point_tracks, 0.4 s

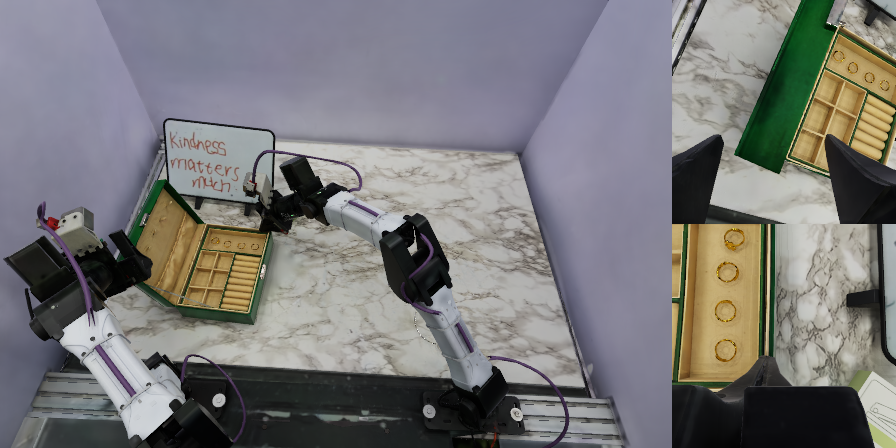R -185 6 992, -85 23 47, 9 -82 57, 0. L -406 85 773, -9 -34 94, 93 -37 -4, 76. Camera 900, 3 -57 -82
0: (301.1, 214.8, 0.936)
1: (261.6, 229.7, 0.987)
2: (263.2, 223.1, 0.998)
10: (99.6, 299.5, 0.661)
11: (150.5, 258.5, 0.771)
12: (106.0, 276.6, 0.775)

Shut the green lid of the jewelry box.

0: (302.1, 217.0, 0.940)
1: (263.5, 232.4, 0.993)
2: (265.2, 225.9, 1.004)
10: (98.3, 297.4, 0.662)
11: (139.3, 259.9, 0.773)
12: (110.4, 271.9, 0.774)
